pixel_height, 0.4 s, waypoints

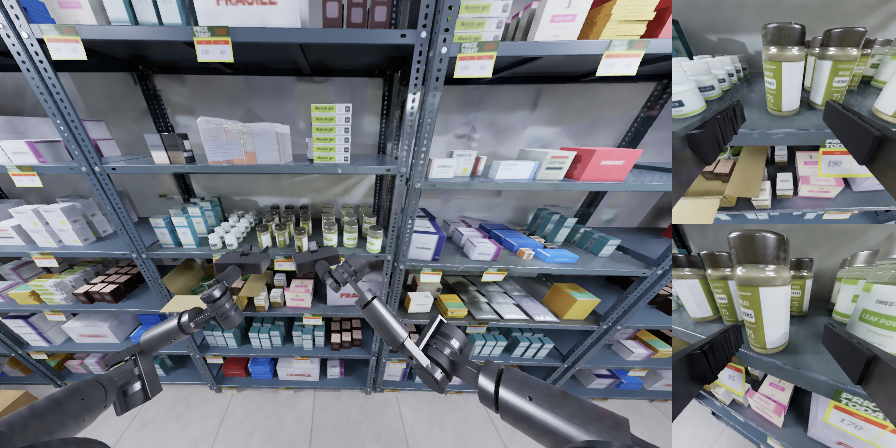R -119 455 688, -37 17 91, 93 -1 38, 74. L -331 452 668, 1 17 98, 100 0 -1, 71. Base. Camera 496, 0 45 89, 100 0 0

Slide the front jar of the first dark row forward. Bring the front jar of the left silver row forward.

R318247045500520501502 L258249045500500500499 B500500500
